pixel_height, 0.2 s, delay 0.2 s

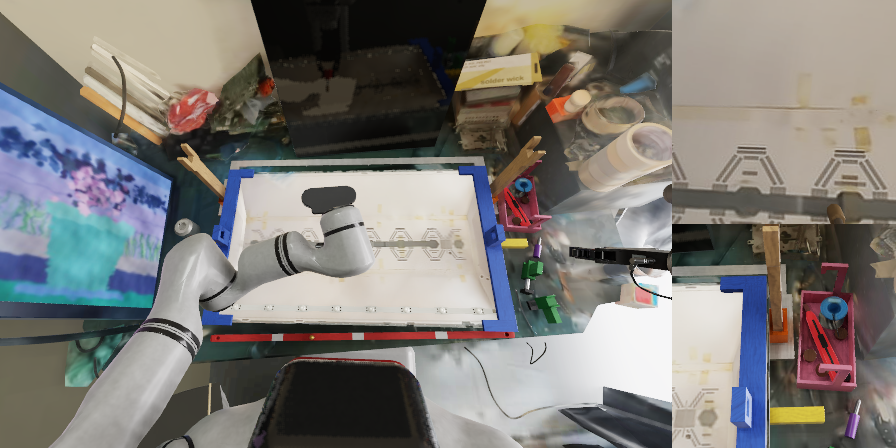R 431 508 124, 1 94 34, 100 0 -2, 53. L -45 671 180, -12 97 19, 99 11 2, 32. Camera 750, -6 94 35, 100 6 0

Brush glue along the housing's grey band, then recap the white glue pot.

R595252242500500500500 L344250080501505496494
